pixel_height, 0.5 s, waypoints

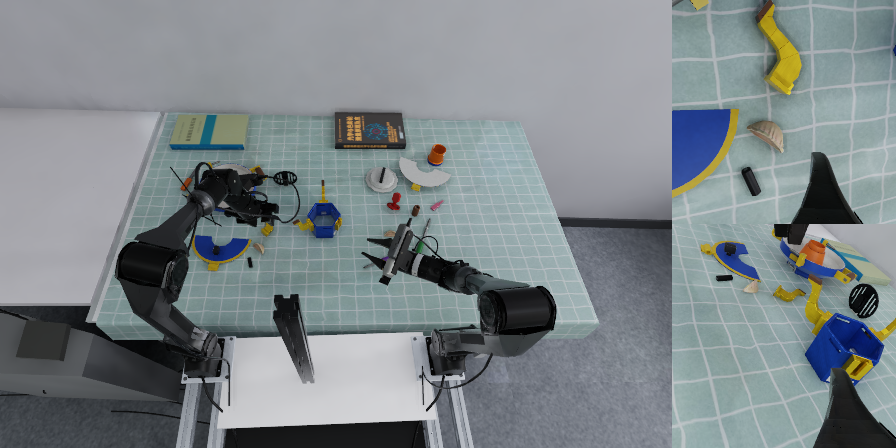R 101 814 425, -81 30 51, 39 -38 84, 31. L -189 837 519, 24 96 12, 97 -23 -6, 43. Camera 968, 1 85 52, 100 -2 0

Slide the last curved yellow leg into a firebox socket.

R370248155500500500501 L256226079510571529499
